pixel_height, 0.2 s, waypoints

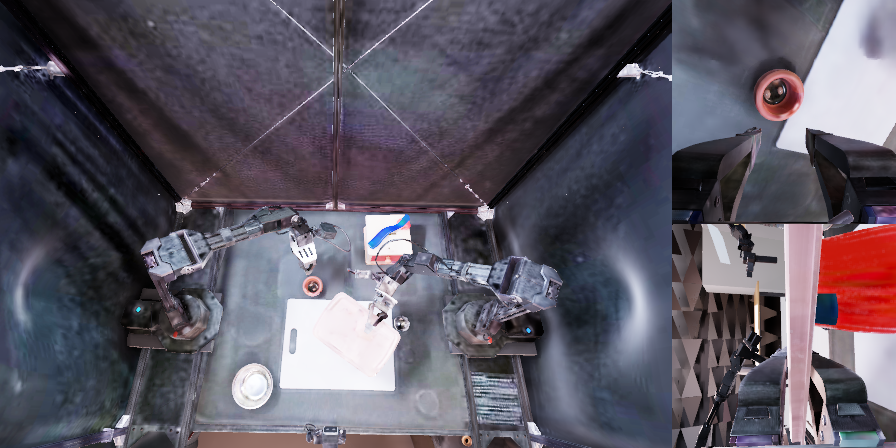R 101 940 120, -57 22 -79, 0 96 27, 5. L -82 1016 319, 17 91 -37, 39 -41 -82, 35. Camera 1142, 1 91 42, 100 -1 0

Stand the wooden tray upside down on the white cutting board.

R373332183462514509495 L306270091517492508501
